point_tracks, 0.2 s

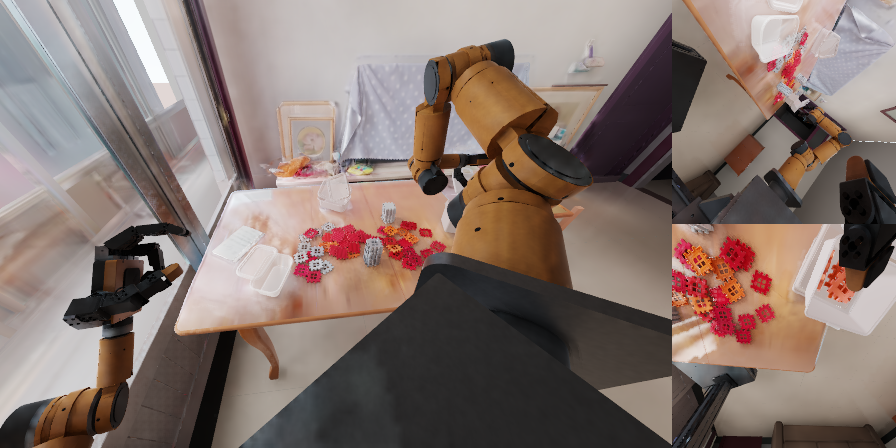R 568 -134 848, 16 87 47, -87 -10 48, 69, tips -94 -70 152, -118 -142 154, -93 -161 152, -38 -90 42, -19 -109 35. L -335 65 463, 97 -19 18, -26 -71 65, 69, tips -93 70 152, -117 143 154, -92 160 151, -37 91 42, -18 109 35. Base. Head -38 42. Camera 685, 0 -75 -66
0: (487.2, 158.3, 0.792)
1: (496.1, 189.8, 0.826)
2: (468.7, 189.2, 0.869)
3: (-0.094, -0.070, 0.152)
4: (-0.118, -0.142, 0.154)
5: (-0.093, -0.161, 0.152)
6: (-0.038, -0.090, 0.042)
7: (-0.019, -0.109, 0.035)
10: (113.4, 267.3, 0.441)
11: (182.6, 239.0, 0.492)
12: (173.5, 272.8, 0.434)
13: (-0.093, 0.070, 0.152)
14: (-0.117, 0.143, 0.154)
15: (-0.092, 0.160, 0.151)
16: (-0.037, 0.091, 0.042)
17: (-0.018, 0.109, 0.035)
base: (0.000, 0.000, 0.000)
head: (-0.662, 0.733)

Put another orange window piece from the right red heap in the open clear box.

0: (488.8, 155.2, 0.783)
1: (497.6, 187.1, 0.818)
2: (470.2, 186.7, 0.861)
6: (-0.038, -0.091, 0.042)
10: (113.5, 267.4, 0.442)
11: (182.6, 239.3, 0.492)
12: (173.6, 272.7, 0.434)
14: (-0.118, 0.143, 0.154)
